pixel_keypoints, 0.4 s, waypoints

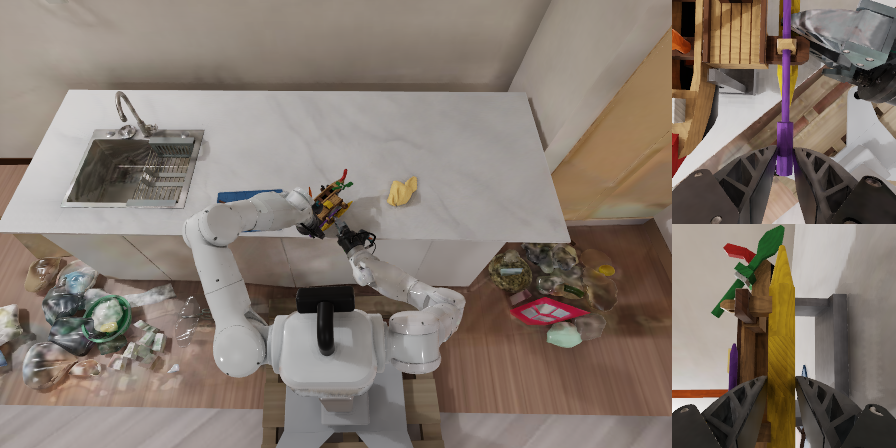R -3 -17 1465, -49 -74 46, 6 50 86, 20. L -88 35 1388, 15 35 92, 74 58 -34, 12. Camera 1351, -2 -48 -88

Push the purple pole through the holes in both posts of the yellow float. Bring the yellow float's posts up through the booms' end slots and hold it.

R515529500499492506499495494 L472492504481512505477507503
